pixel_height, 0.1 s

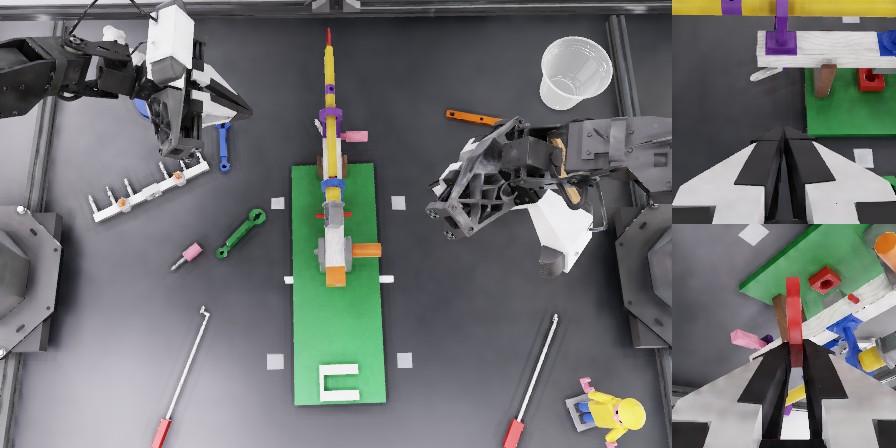R 107 660 243, -50 85 15, -60 -21 -77, 5. L -128 676 347, 82 58 2, 4 -1 -100, 0. Camera 800, -1 96 29, 100 1 0

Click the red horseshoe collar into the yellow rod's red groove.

R406168162514490517495 L241113124500500500500
